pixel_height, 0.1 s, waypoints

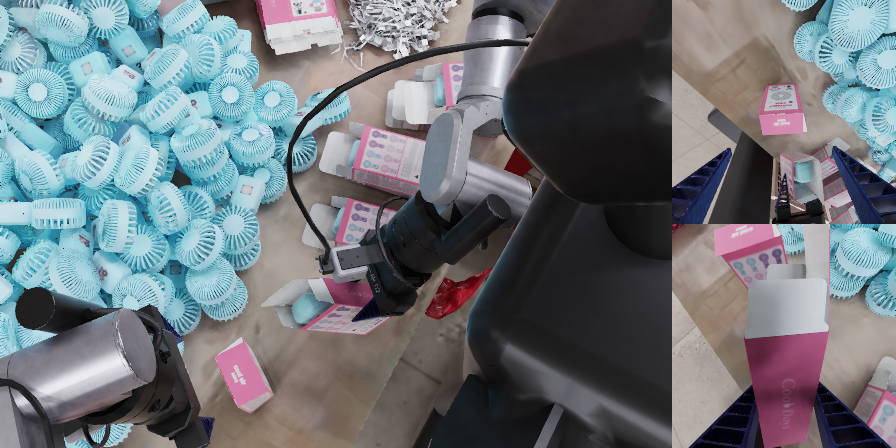R 22 987 211, -54 78 -33, -31 18 93, 47. L -175 861 89, 12 99 6, -42 -1 91, 103. Camera 1113, 0 95 32, 100 0 0

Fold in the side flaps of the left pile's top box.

R350319120493488521456 L207381247500526499501
